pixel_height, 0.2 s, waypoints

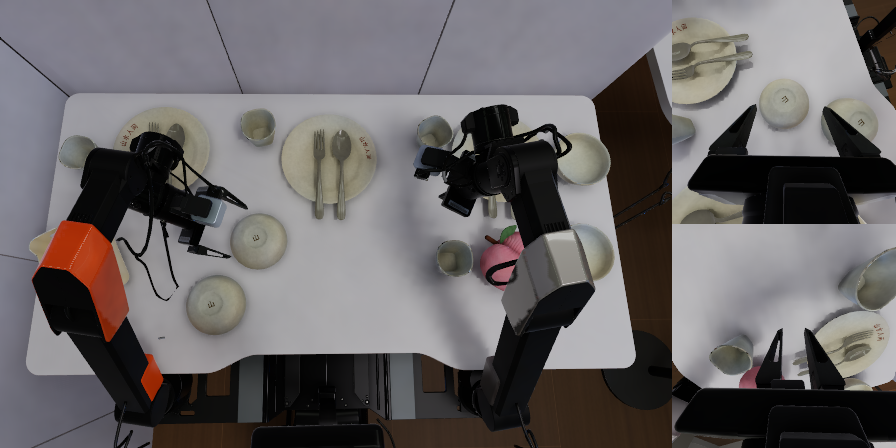R 226 745 241, -18 97 16, 40 -8 91, 25. L -170 748 161, 69 70 -19, -27 0 -96, 93. Camera 850, 2 97 23, 100 -2 0

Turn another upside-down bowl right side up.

R432192109501497503501 L233230097500500500501
